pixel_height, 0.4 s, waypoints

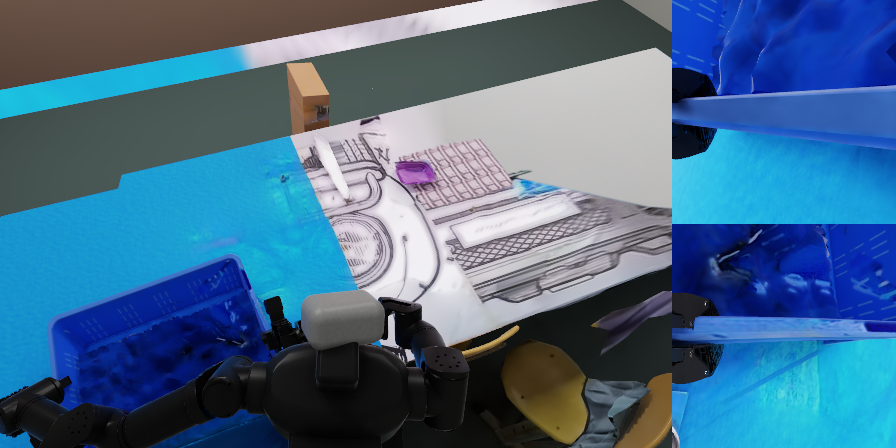R -215 1336 475, -38 84 39, 88 19 44, 4. L -833 1325 311, -11 85 51, -88 16 -45, 5. Camera 1452, 1 82 57, 100 -1 0

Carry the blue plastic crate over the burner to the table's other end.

R265329132502501503496 L064377136503501502495
